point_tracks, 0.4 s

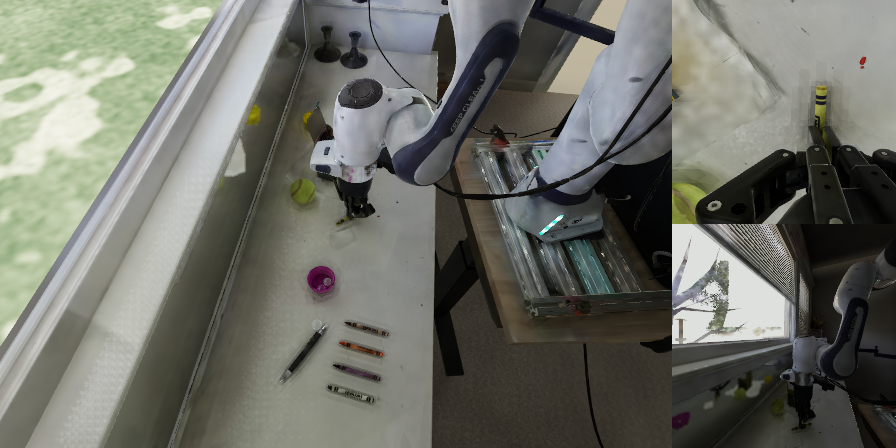R 38 -26 836, -1 53 85, 56 70 -43, 6. Camera 721, 0 -52 -85
0: (354.5, 182.0, 0.734)
1: (348.7, 209.6, 0.841)
2: (355.1, 217.2, 0.830)

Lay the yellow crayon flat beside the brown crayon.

0: (357.3, 173.3, 0.712)
1: (352.4, 203.5, 0.818)
2: (357.4, 209.3, 0.809)
